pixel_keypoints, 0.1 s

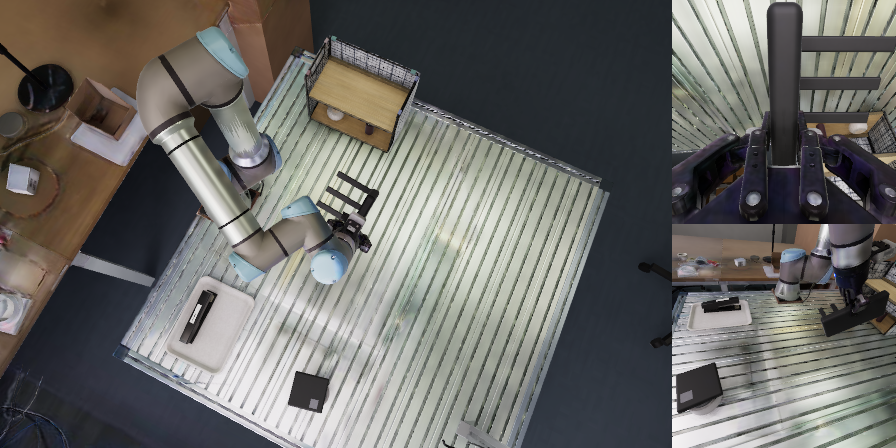R 49 11 1255, 22 -26 94, -86 -50 6, 27. Camera 1419, 0 -25 -97

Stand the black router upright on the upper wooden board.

R499499511514478506508470502
